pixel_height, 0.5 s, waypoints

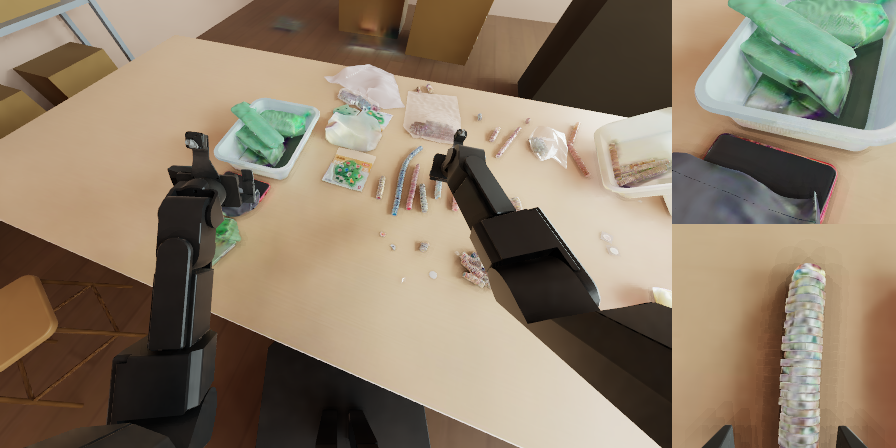R 329 527 482, 13 87 48, 96 1 -28, 40. L -241 365 342, -9 41 91, 99 12 4, 99. Base. Camera 562, 0 86 50, 100 0 0

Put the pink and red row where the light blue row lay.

R446167071499505499494 L225173196500500500500 B500500500
